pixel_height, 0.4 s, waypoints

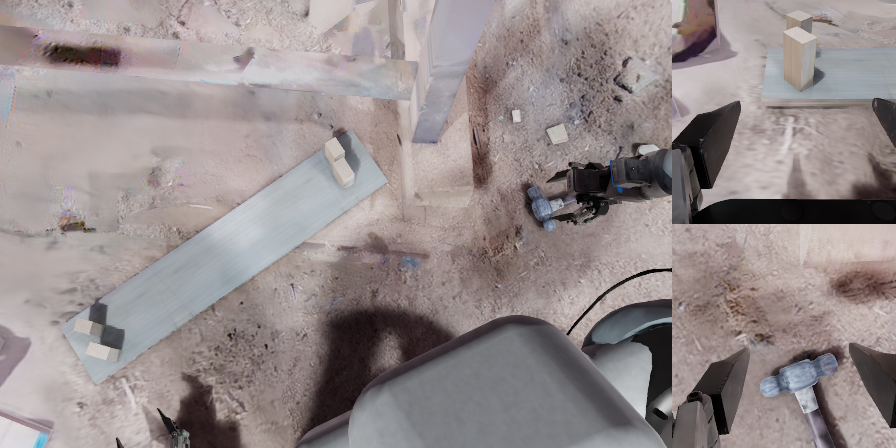R 399 1318 348, -50 86 5, -4 -7 100, 67. L -342 1325 -55, -55 38 75, 80 0 59, 83. Camera 1455, 0 97 22, 100 0 0

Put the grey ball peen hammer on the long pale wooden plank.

R568196111498482491493 L137425133500500500499
